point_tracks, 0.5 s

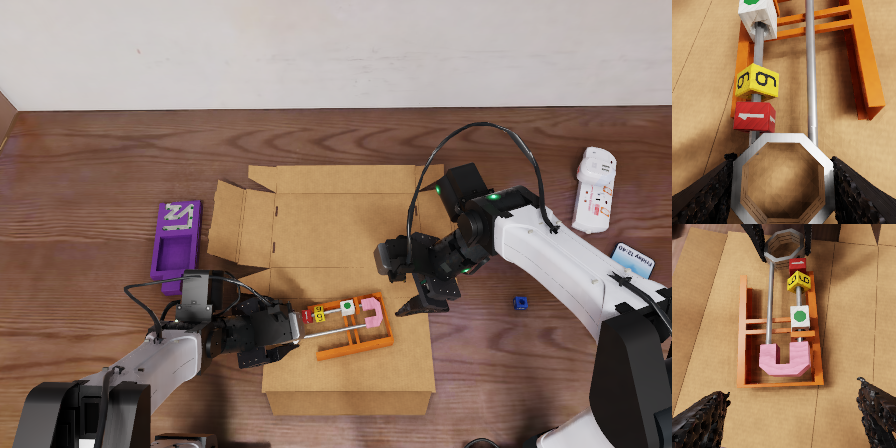R 96 104 740, -62 50 61, -20 -84 50, 73. L -82 184 803, 68 10 72, 19 93 -31, 52. Camera 818, -1 -50 -87
0: (454.0, 254.5, 0.667)
1: (403.9, 316.5, 0.717)
2: (388.6, 263.4, 0.763)
10: (230.4, 334.7, 0.716)
11: (292.2, 350.9, 0.792)
12: (285.7, 309.4, 0.814)

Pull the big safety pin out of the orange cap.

0: (453.9, 254.5, 0.667)
1: (403.8, 316.4, 0.717)
2: (388.7, 263.5, 0.763)
10: (235.1, 321.5, 0.704)
11: (293.1, 337.0, 0.783)
12: (290.2, 319.8, 0.798)
